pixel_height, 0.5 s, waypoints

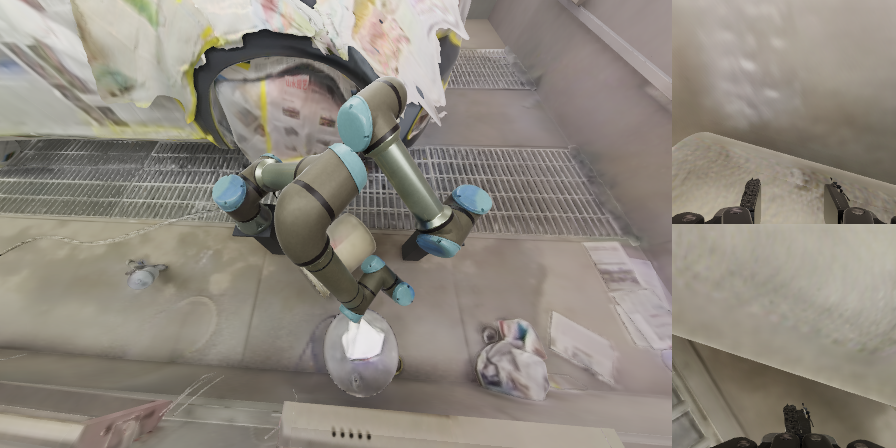R -101 947 507, 10 84 -53, -59 -38 -71, 0. L 140 950 189, -23 88 42, -63 19 -75, 40. Camera 1147, -2 90 43, 100 2 0

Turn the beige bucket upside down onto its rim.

R322216196500499500499 L369271192501500500499
